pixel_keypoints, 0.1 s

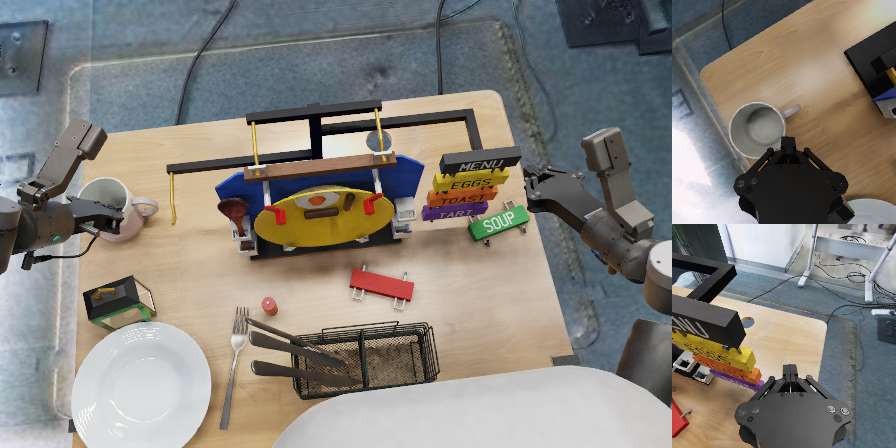R 288 -78 823, -38 -56 74, 89 -43 13, 0. L -341 -21 857, 16 -12 98, 92 38 -11, 0. Camera 912, 0 -36 -93

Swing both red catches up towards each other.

R732523510670456503681447503 L235498480290485483279475482
